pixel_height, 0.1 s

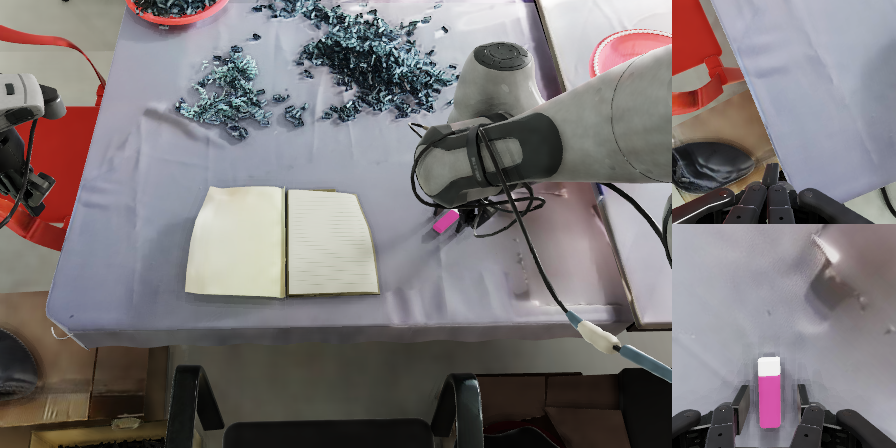R 207 854 584, 0 100 0, 69 1 -72, 45. L -426 749 524, 6 100 -2, 93 -6 -37, 1. Camera 871, 2 83 55, 100 -2 0

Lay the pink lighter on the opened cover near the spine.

R449217014500500500501 L035207121500500500499
